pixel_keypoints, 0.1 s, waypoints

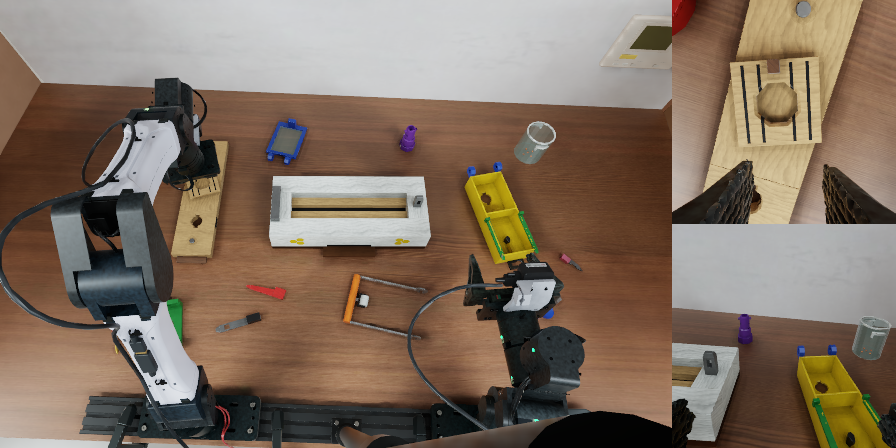R 271 62 704, -3 -86 52, 100 -5 -2, 89. L -276 -102 871, -8 17 98, 97 -22 12, 33. Camera 836, 2 -45 -89

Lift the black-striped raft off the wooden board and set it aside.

L346367514372400511349408510
